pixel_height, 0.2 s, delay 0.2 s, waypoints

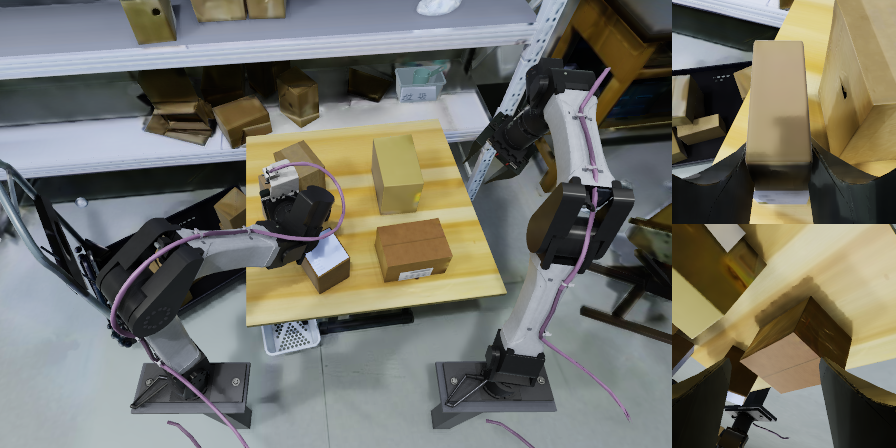R 312 650 574, -26 93 25, 72 36 -59, 62. L -143 724 542, -44 23 87, 89 3 45, 32. Camera 849, 0 84 55, 100 0 0

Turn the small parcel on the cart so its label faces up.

R480168200500500500499 L276202139483519481486
